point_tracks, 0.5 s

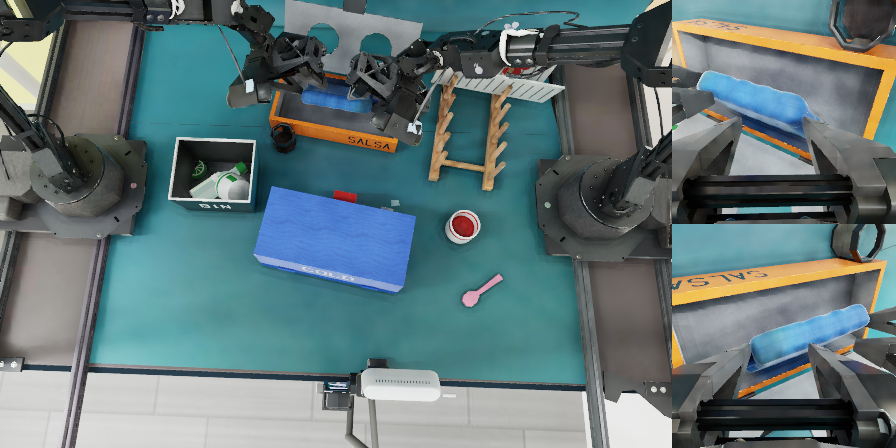R 52 -224 846, -51 14 85, -84 -31 -45, 49. L -48 -250 842, 53 33 78, -83 -1 56, 50. Camera 836, 1 -26 -96
0: (405.8, 75.7, 0.745)
1: (378.9, 110.3, 0.862)
2: (348.6, 94.4, 0.831)
10: (268.0, 45.8, 0.748)
11: (295.2, 90.6, 0.862)
12: (325.5, 84.5, 0.823)

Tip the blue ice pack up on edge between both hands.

0: (408.3, 51.6, 0.720)
1: (376.7, 88.5, 0.836)
2: (347.0, 70.6, 0.802)
10: (275.0, 27.5, 0.735)
11: (303.7, 74.8, 0.847)
12: (333.8, 67.9, 0.807)
